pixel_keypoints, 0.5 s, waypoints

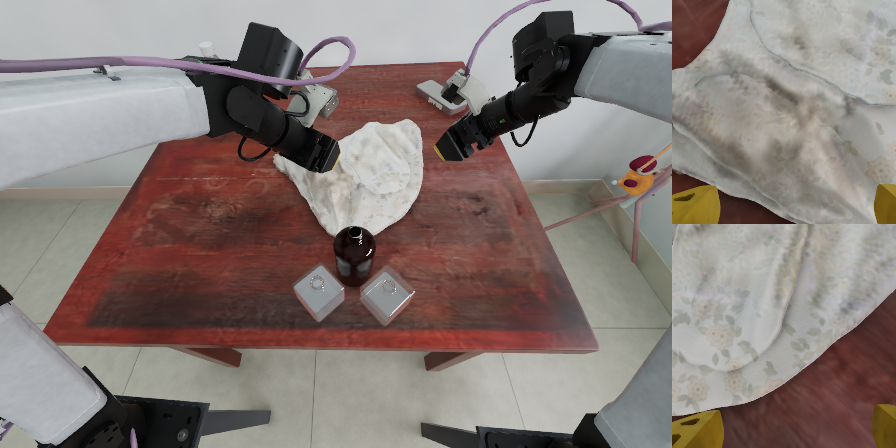R 227 -168 534, -42 8 91, 68 -63 37, 62. L -39 -140 509, 41 1 91, 80 49 -36, 61. Camera 502, -4 -57 -82

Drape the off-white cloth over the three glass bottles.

R673310560605369541622343542 L452344560501387552471368545
